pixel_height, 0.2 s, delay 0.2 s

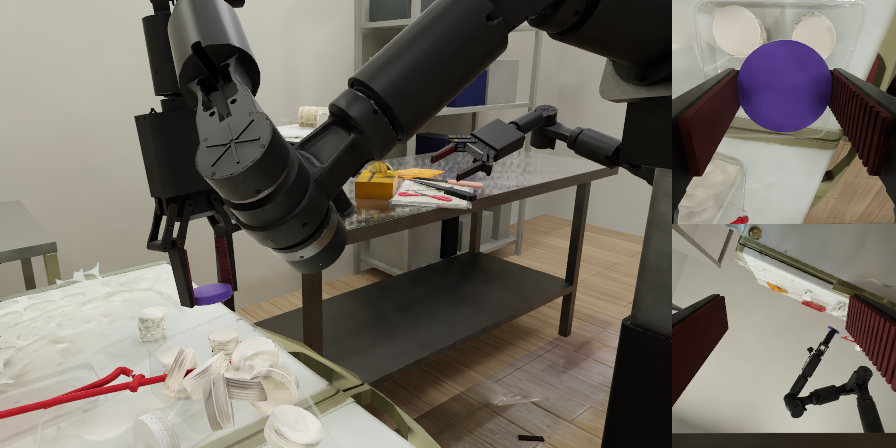R 256 236 1229, -81 30 -51, 59 39 -71, 74. L -160 268 609, 11 99 -10, 66 1 75, 54. Camera 394, 0 29 96, 100 1 0

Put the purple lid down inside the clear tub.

R446168158500500500501 L208294124501500500459
